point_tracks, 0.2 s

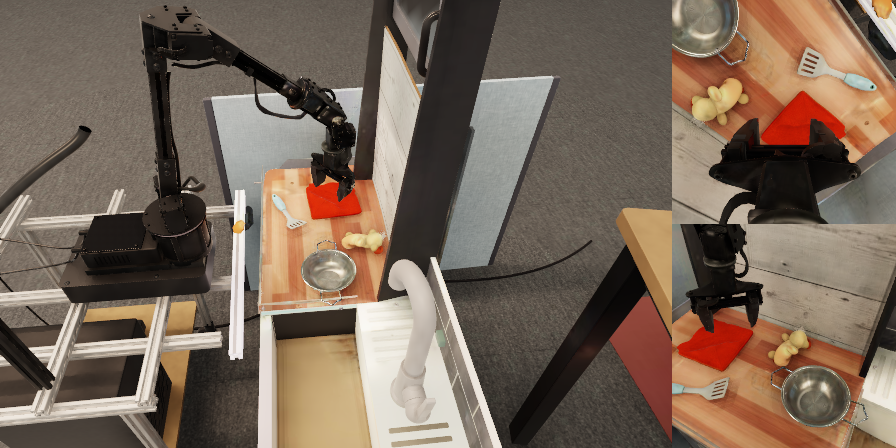R -8 -70 836, -4 67 74, -76 -50 41, 51. Camera 628, 1 -71 -70
0: (334.1, 134.4, 0.748)
1: (346.6, 195.7, 0.822)
2: (317.8, 178.2, 0.851)

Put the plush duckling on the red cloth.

0: (341.5, 141.5, 0.740)
1: (353.0, 204.3, 0.810)
2: (328.0, 184.0, 0.846)
